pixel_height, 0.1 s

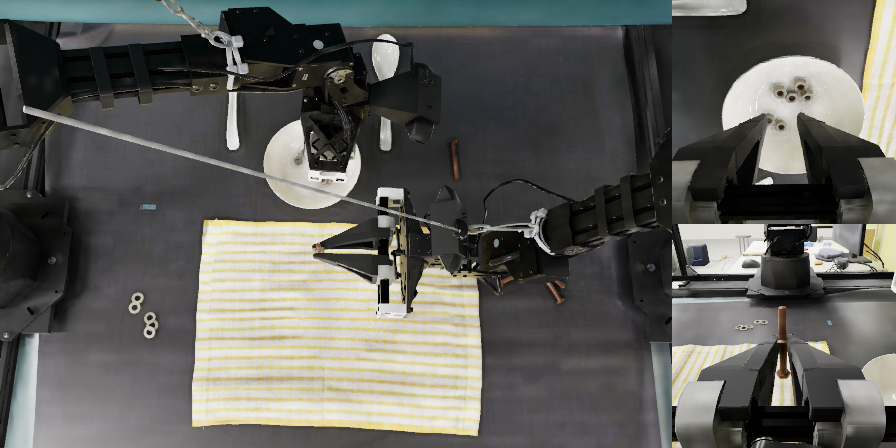R -17 692 163, -100 -2 1, 1 1 100, 4. L -13 722 313, -1 100 -1, -6 -1 -100, 22. Camera 797, -1 96 27, 100 1 0

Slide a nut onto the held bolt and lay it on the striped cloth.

R327252106500500500496 L331148063500503499501
